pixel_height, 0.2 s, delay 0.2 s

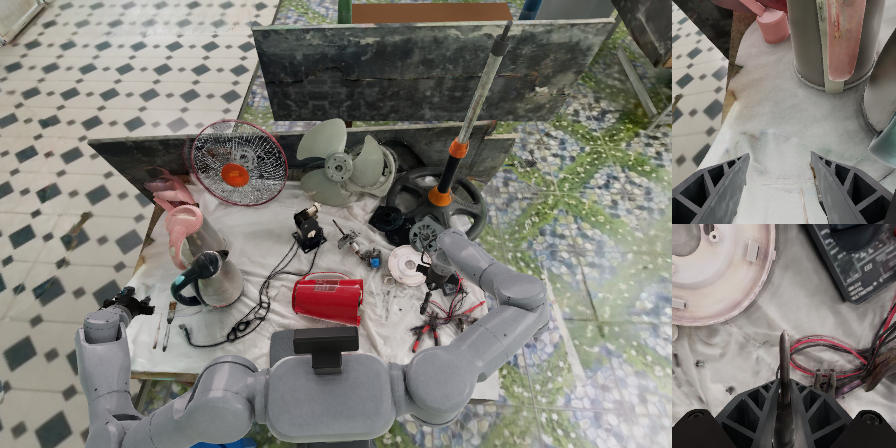R 310 1229 486, -5 99 -13, 91 -1 -40, 6. L -653 1140 426, -12 73 67, 97 23 -8, 42. Camera 1329, -2 85 52, 100 2 0

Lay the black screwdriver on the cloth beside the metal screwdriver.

R431288100500500500494 L167270285512527515501
